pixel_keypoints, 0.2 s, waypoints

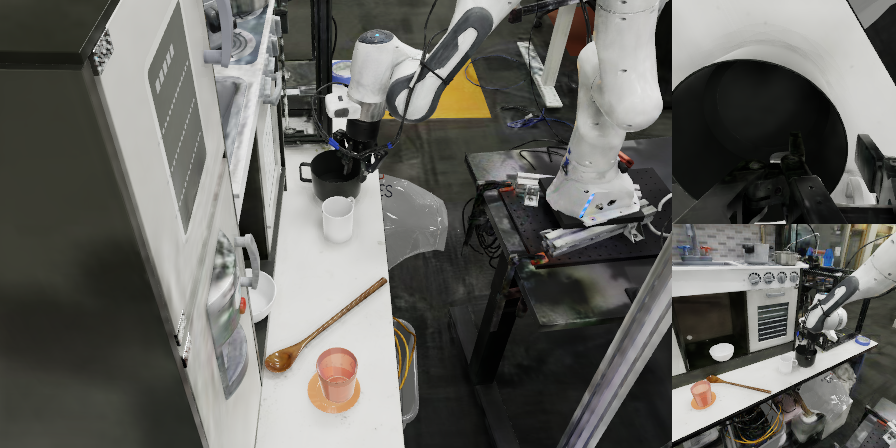R 46 -119 1516, -10 74 66, 80 46 -39, 40. Camera 1069, 0 -71 -70

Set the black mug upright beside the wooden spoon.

R529369503512425502533441502
